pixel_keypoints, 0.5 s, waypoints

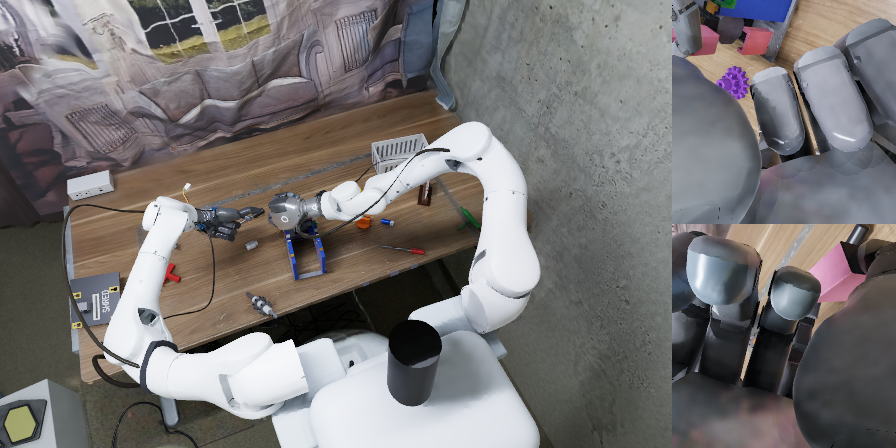R -157 -44 1314, -22 -35 91, 97 -12 19, 31, tips -50 -145 232, -48 -187 232, -8 -128 156, 13 -124 144, 20 -139 139. L -240 -11 1274, 92 22 32, -37 22 90, 93, tips -70 123 226, -70 230 222, -16 144 139, 0 148 130, 17 150 127. Camera 1238, 0 -55 -83

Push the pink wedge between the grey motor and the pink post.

R454504512445484513452483509t500500500 L377474503414497504421480498t500500500i500499500
